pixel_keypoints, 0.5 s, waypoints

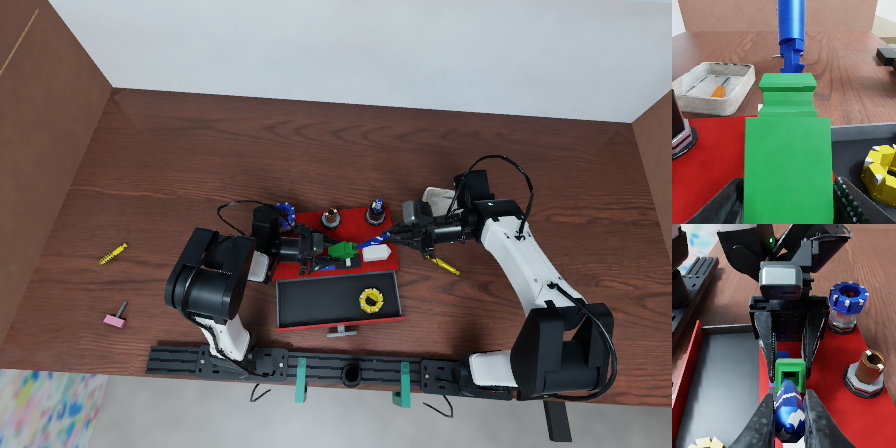R 108 25 763, -94 13 31, 0 -92 38, 14. L 5 66 868, 99 6 14, 0 92 -38, 30. Camera 931, 1 -38 -92

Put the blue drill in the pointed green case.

R608510521549527516549514509 L451538500502548507502536494
